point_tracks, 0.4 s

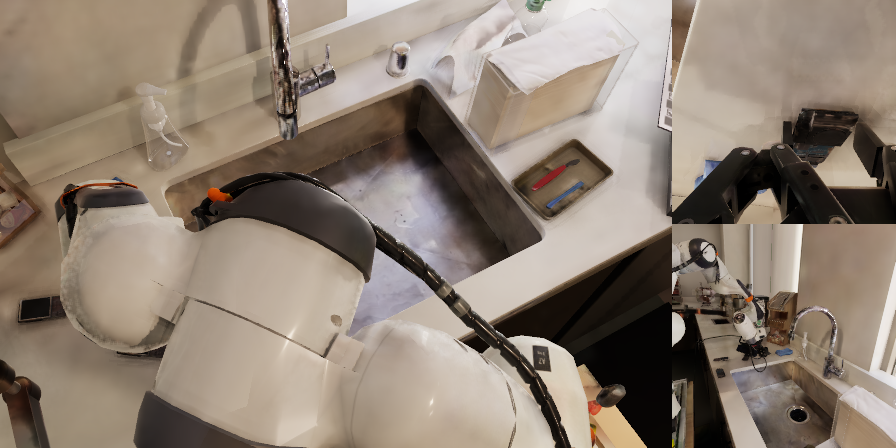R -330 99 1034, -49 11 86, -56 72 -41, 49. Camera 961, 0 -49 -87
0: (152.2, 281.7, 0.930)
1: (149.0, 268.4, 1.048)
2: (119.7, 300.4, 1.019)

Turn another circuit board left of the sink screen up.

0: (152.9, 281.9, 0.930)
1: (141.9, 277.8, 1.040)
2: (129.4, 291.5, 1.028)
